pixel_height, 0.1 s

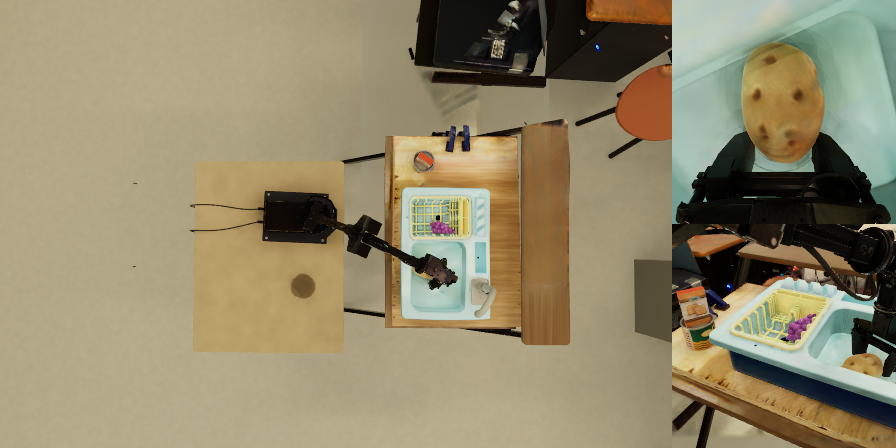R 260 1947 -76, -1 100 0, 41 0 91, 45. Camera 1995, -2 100 4, 100 2 0

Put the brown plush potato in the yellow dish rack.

R436274064500500500455
